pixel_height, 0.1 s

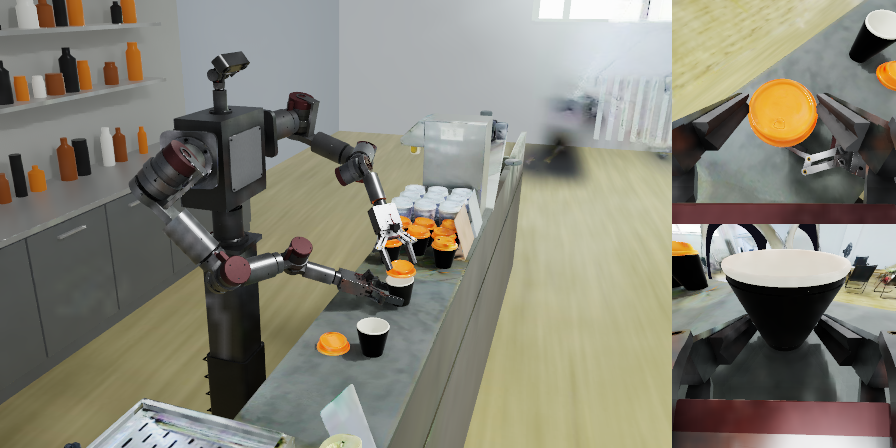R 195 860 1706, 93 34 10, 10 0 -99, 68. L 200 760 1704, 30 76 -57, -88 0 -47, 73. Camera 884, 0 34 94, 100 0 0

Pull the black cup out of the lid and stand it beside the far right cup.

R399295030500500500499 L403267124500499501494
